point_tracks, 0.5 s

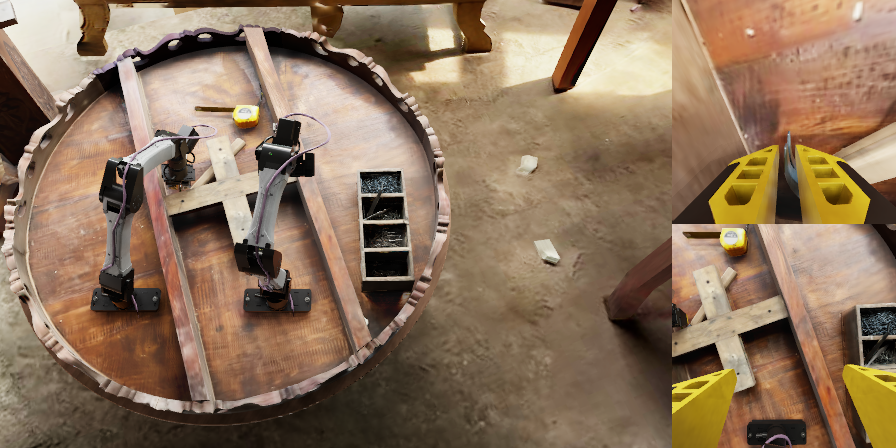R -133 -159 1598, -2 -2 100, 100 -1 2, 94. L -508 -123 1906, -17 46 87, 97 -6 22, 14. Camera 1670, 0 -45 -89
0: (284.4, 162.2, 1.478)
1: (266.5, 165.9, 1.597)
2: (308.4, 165.7, 1.599)
10: (177.6, 166.2, 1.801)
11: (185.4, 185.9, 1.910)
12: (174.6, 186.4, 1.902)

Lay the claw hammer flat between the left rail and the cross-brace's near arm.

0: (284.3, 162.2, 1.478)
1: (266.5, 165.9, 1.597)
2: (308.4, 165.7, 1.599)
10: (177.9, 167.4, 1.805)
11: (185.5, 187.3, 1.913)
12: (174.9, 187.7, 1.905)
